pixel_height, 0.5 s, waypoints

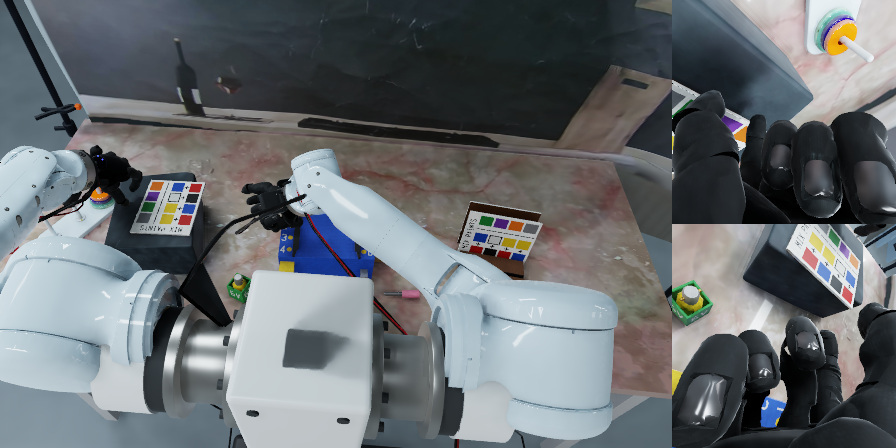R -165 716 663, -93 7 36, -13 -98 -13, 23, tips -28 -125 201, -5 -157 188, -7 -127 124, 12 -123 117, 18 -112 91. L -446 777 710, 22 98 0, 4 -1 100, 34, tips -12 126 211, 5 158 202, 4 121 123, 13 120 110, 28 119 94. Camera 915, 2 77 64, 100 -3 0

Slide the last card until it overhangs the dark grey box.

R213233110484492514503 L127196139500500500502i500499500
